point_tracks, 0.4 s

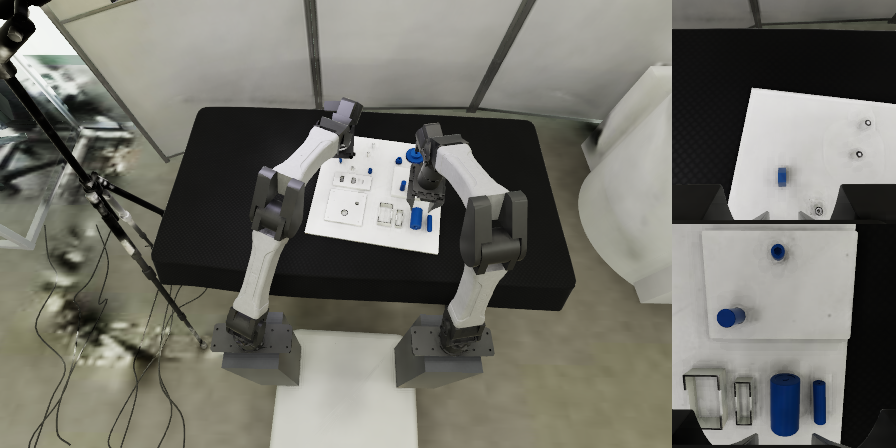R 232 -43 1006, 3 31 95, 98 15 -9, 44. L 15 -204 1104, 4 -17 99, 100 4 -3, 24. Camera 955, -1 -47 -88
0: (429.7, 191.0, 0.892)
1: (408.8, 206.7, 1.008)
2: (432.2, 210.2, 1.003)
10: (339.8, 155.8, 0.986)
11: (348.1, 156.7, 1.104)
12: (333.7, 156.2, 1.105)

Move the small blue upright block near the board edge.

0: (429.6, 190.9, 0.892)
1: (408.7, 206.6, 1.008)
2: (432.3, 210.1, 1.003)
10: (340.0, 155.8, 1.019)
11: (347.9, 155.4, 1.136)
12: (333.9, 155.0, 1.137)
